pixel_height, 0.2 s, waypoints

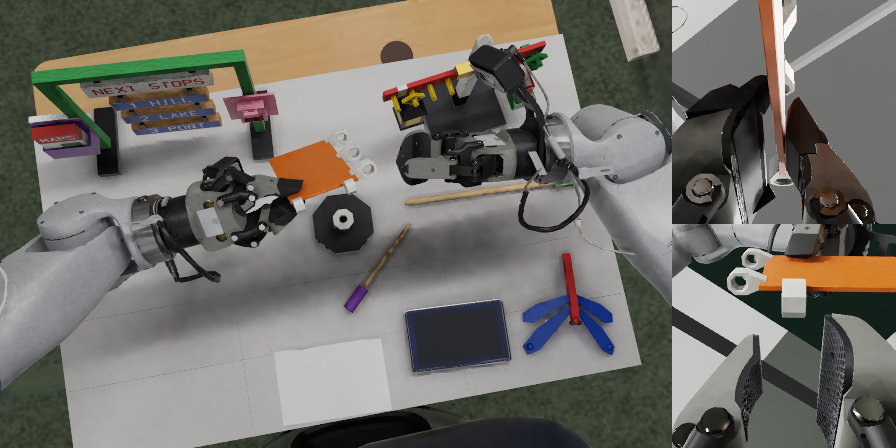R 78 885 219, -97 -18 -14, -23 82 52, 24. L -44 882 186, 96 -19 20, -27 -57 78, 3. Camera 1186, 0 99 17, 100 0 0

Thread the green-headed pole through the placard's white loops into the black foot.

R411163300500500499499 L295193305500499500497
